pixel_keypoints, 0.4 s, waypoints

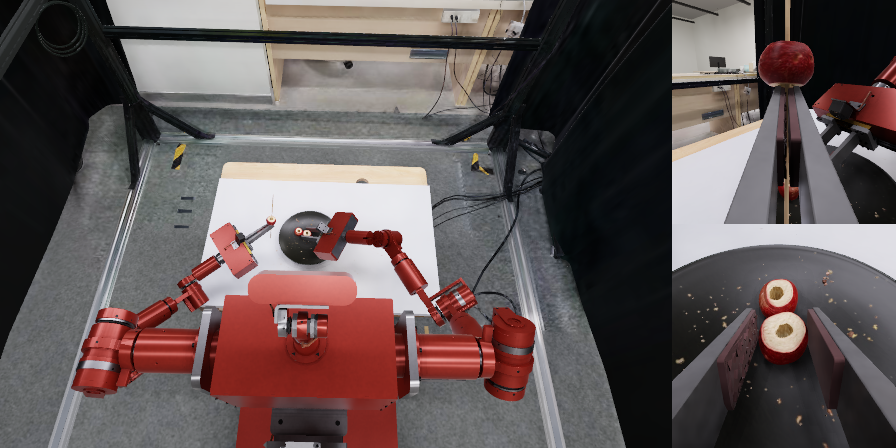R -97 33 1385, -75 -4 66, 44 -78 45, 29. L -208 7 1263, 82 -56 13, 56 72 -40, 1. Camera 1257, 2 -49 -87

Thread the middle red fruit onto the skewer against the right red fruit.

R496505458466511460471497458 L402536500435505501433502498
